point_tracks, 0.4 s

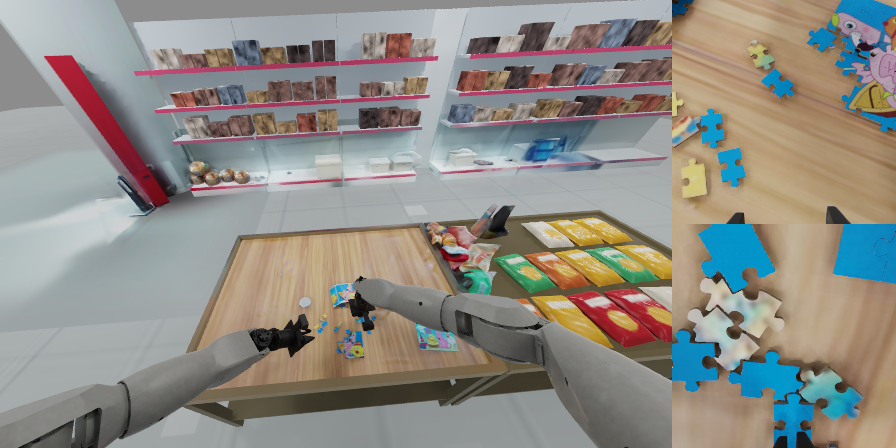R 111 408 913, 4 77 64, -98 14 -11, 4. L -101 435 792, 71 25 66, 46 55 -70, 29. Base. Camera 926, -4 -77 -64
0: (361.9, 300.6, 0.836)
1: (363.3, 314.1, 0.914)
2: (358.2, 315.1, 0.912)
10: (283.1, 338.9, 0.713)
11: (312.5, 341.2, 0.775)
12: (307.8, 329.4, 0.810)
base: (0.000, 0.000, 0.000)

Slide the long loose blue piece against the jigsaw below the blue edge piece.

0: (361.7, 301.8, 0.842)
1: (363.2, 315.2, 0.920)
2: (358.0, 316.2, 0.917)
10: (283.1, 338.9, 0.713)
11: (312.5, 341.2, 0.775)
12: (307.8, 329.3, 0.810)
